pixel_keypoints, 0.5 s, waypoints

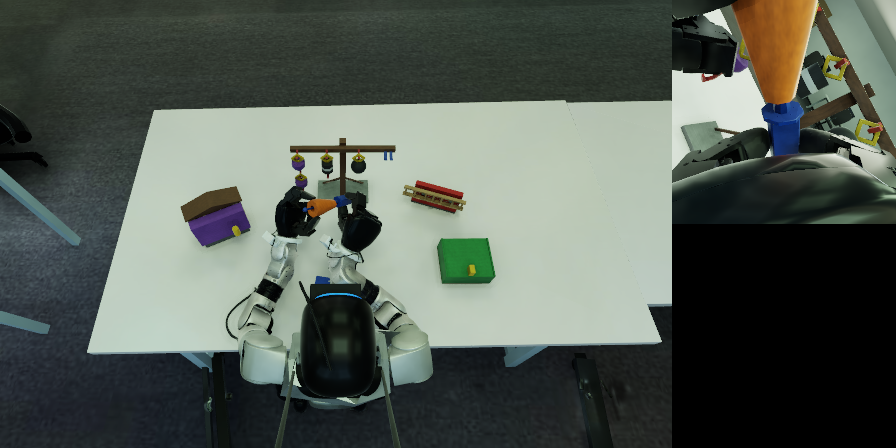R 26 -58 956, -39 -75 53, 42 -66 -62, 18, tips -28 74 127, -28 100 122, -56 44 53. L -51 -35 891, 65 -13 -75, -25 -97 -5, 38, tips 25 60 123, 30 109 125, 53 41 49. Camera 995, -2 -48 -88

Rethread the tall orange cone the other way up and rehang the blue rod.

R532521499509468493512460505i500501500 L445489490472463489477491488i500500500
